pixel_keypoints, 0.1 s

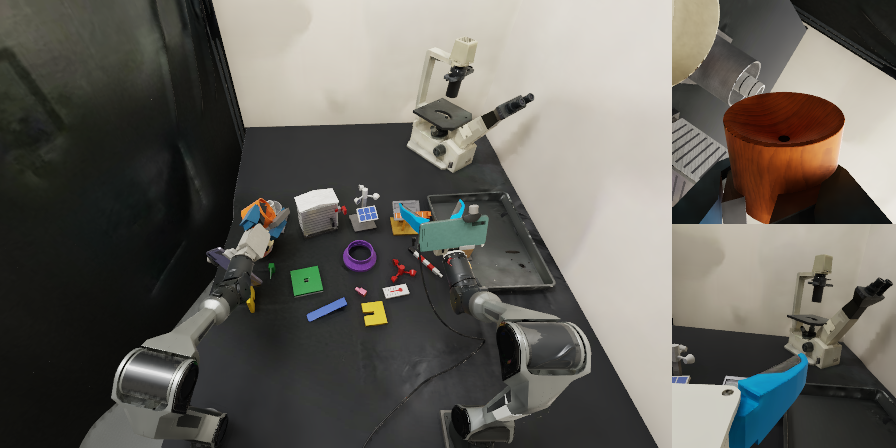R 268 -61 902, -8 -73 68, 100 -9 2, 151. L -229 -22 934, -2 -59 81, -53 -68 -51, 79. Camera 858, -1 -66 -75

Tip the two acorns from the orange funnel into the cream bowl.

R606515500 L413525492410470495432500488
